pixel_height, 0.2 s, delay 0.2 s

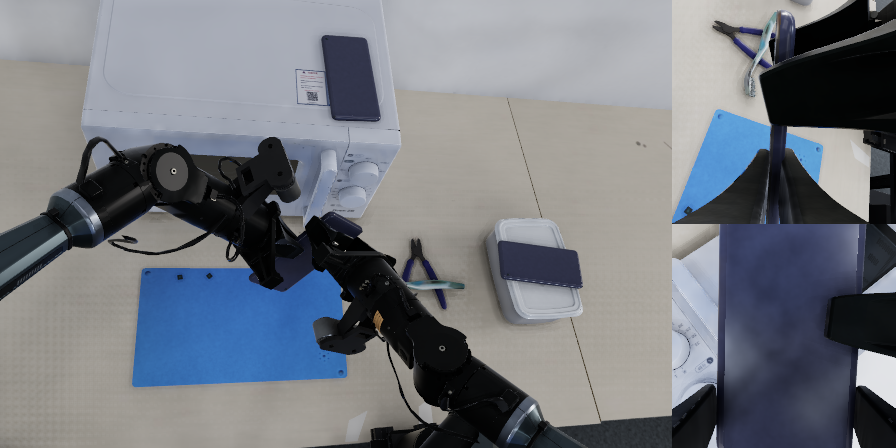R 130 624 284, -41 43 80, -76 -64 -4, 74. L 75 638 273, 71 70 0, 26 -27 -93, 6. Camera 867, 19 88 43, 98 -21 0

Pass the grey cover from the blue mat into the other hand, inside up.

R346248256500502501516 L292246230499500500494
